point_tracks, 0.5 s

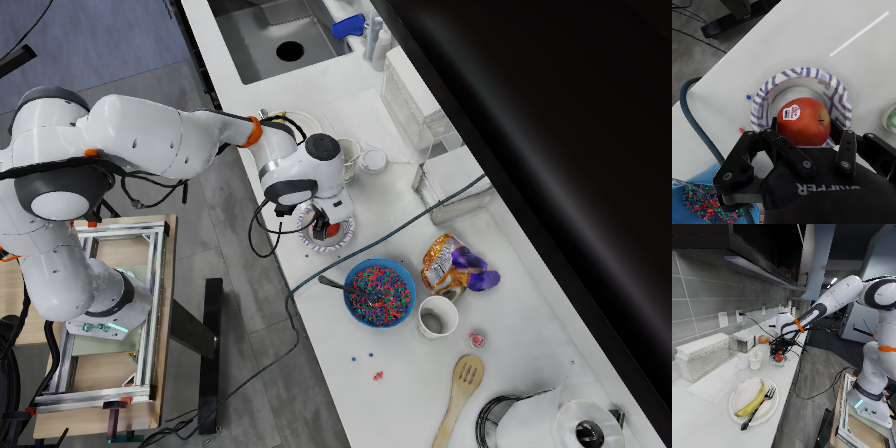R -25 -1 1145, 0 44 90, 27 -86 43, 77. Camera 1067, -1 -44 -90
0: (325.5, 201.7, 1.037)
1: (321.3, 239.8, 1.124)
2: (331.4, 208.2, 1.165)

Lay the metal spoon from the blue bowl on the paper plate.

0: (322.8, 197.3, 1.015)
1: (318.5, 238.2, 1.100)
2: (330.1, 202.2, 1.145)
